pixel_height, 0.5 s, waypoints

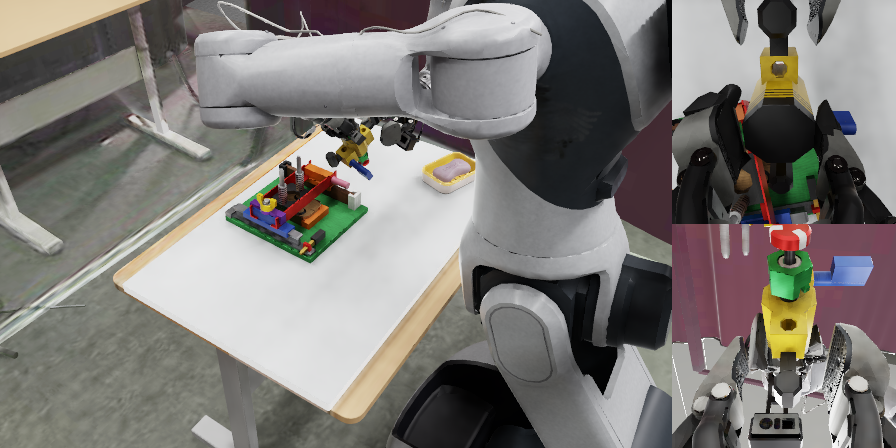R 80 695 1143, -74 27 -62, 66 8 -75, 55. L 32 670 1096, 47 73 50, 67 7 -74, 45. Camera 883, 0 64 77, 100 0 0

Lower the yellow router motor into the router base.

R366139179501521492555 L330120245483490511455
